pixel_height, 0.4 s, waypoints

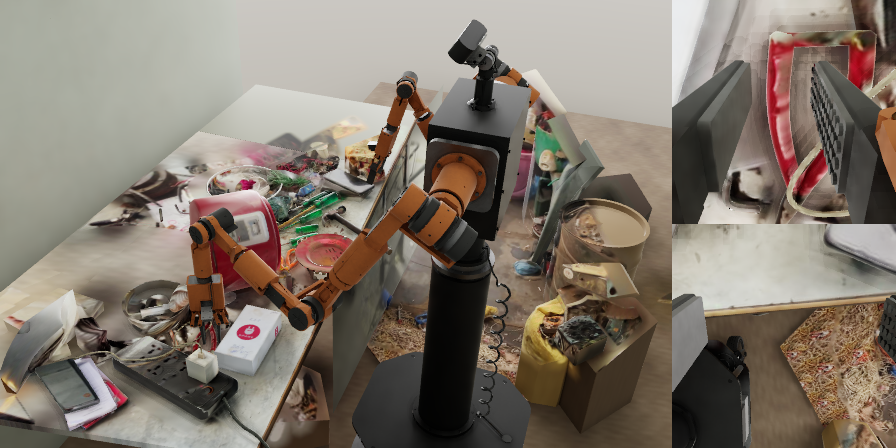R 123 1188 2003, -26 96 6, 38 4 92, 72. L -318 1270 1345, -1 100 0, -99 -1 -11, 28. Camera 1313, 0 56 83, 100 0 0

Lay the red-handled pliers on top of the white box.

R373178125 L212342025500500500499
